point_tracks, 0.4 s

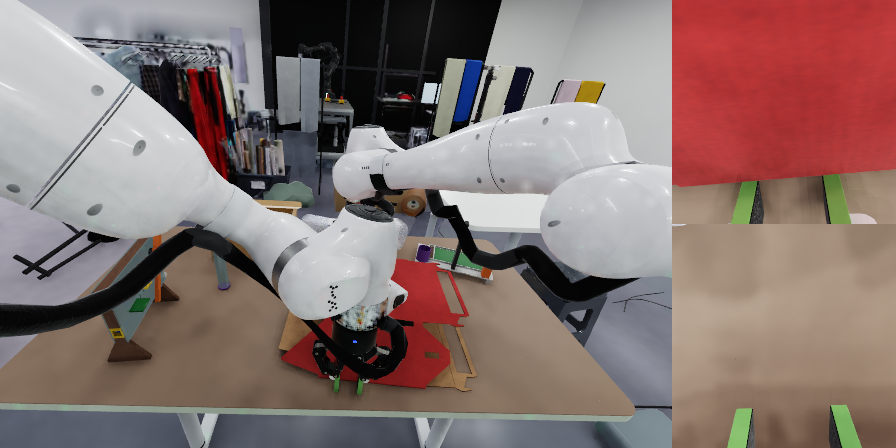R 54 80 818, -6 87 49, 99 9 -4, 44. L 23 297 536, -6 91 41, 100 9 -4, 37. Camera 532, 6 -87 -49
0: (359.0, 214.8, 0.760)
1: (343.7, 251.1, 0.820)
2: (366.1, 253.2, 0.817)
10: (354.0, 335.6, 0.486)
11: (363.5, 385.5, 0.535)
12: (333.1, 382.1, 0.537)

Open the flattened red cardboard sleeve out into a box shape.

0: (365.5, 212.4, 0.735)
1: (349.0, 249.8, 0.796)
2: (372.3, 252.1, 0.793)
10: (364.4, 339.1, 0.486)
11: (373.0, 386.2, 0.539)
12: (342.9, 383.1, 0.541)
